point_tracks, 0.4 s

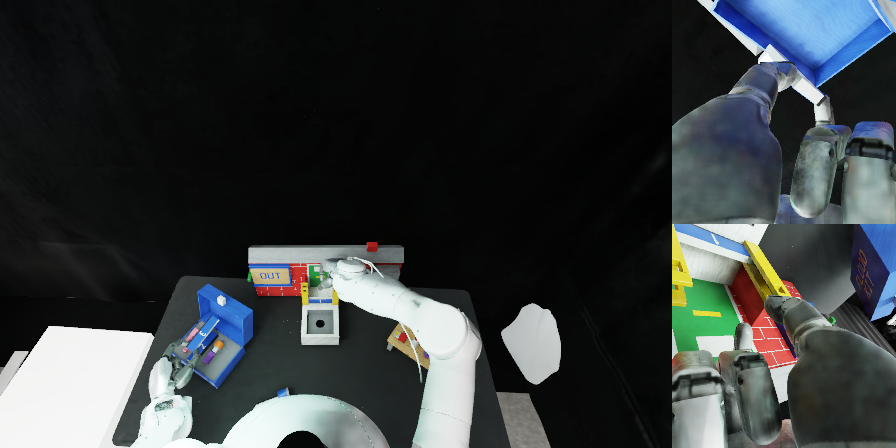R -50 200 1142, -35 65 68, -20 66 -73, 22, tips -50 -76 198, -47 -105 196, -26 -72 102, -8 -80 92, 10 -88 83. L -445 383 1038, 40 -38 84, -89 -39 25, 28, tips -44 79 193, -45 117 193, -23 77 100, -6 82 91, 13 89 80. Camera 1183, 3 -68 -73
0: (333.3, 262.8, 1.060)
1: (322.6, 278.2, 1.157)
2: (319.7, 287.8, 1.126)
3: (-0.050, -0.076, 0.198)
4: (-0.047, -0.105, 0.196)
5: (-0.026, -0.072, 0.102)
6: (-0.008, -0.080, 0.092)
7: (0.010, -0.088, 0.083)
10: (159.0, 377.7, 0.937)
11: (185.7, 344.4, 1.043)
12: (197.8, 351.9, 1.032)
13: (-0.044, 0.079, 0.193)
14: (-0.045, 0.117, 0.193)
15: (-0.023, 0.077, 0.100)
16: (-0.006, 0.082, 0.091)
17: (0.013, 0.089, 0.080)

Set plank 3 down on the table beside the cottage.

0: (335.6, 266.9, 1.054)
1: (313.2, 279.6, 1.134)
2: (307.6, 286.5, 1.097)
3: (-0.050, -0.077, 0.197)
10: (175.9, 358.9, 0.899)
11: (200.7, 322.7, 0.996)
12: (210.6, 329.3, 0.994)
13: (-0.045, 0.079, 0.193)
16: (-0.006, 0.082, 0.090)
